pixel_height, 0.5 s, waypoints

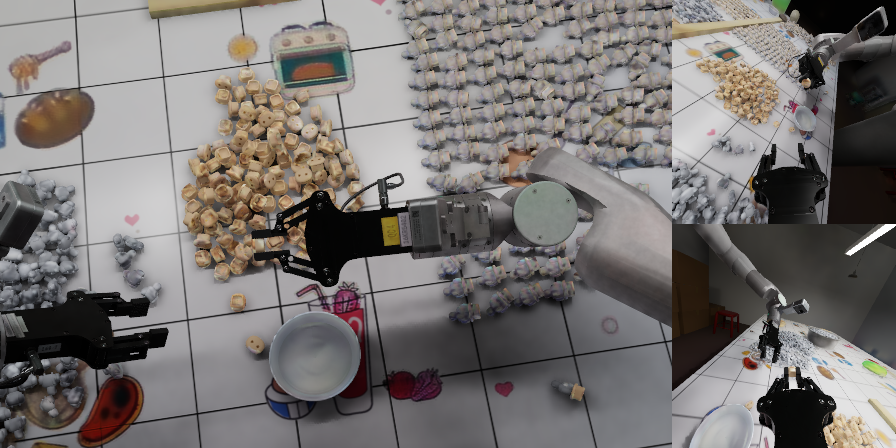R -64 746 236, -99 -1 -12, -11 -30 95, 13. L -189 802 174, 79 57 22, 53 -46 -71, 41. Camera 894, 0 95 33, 100 0 0

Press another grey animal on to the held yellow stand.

R267245148500500500487 L101368047526529561501
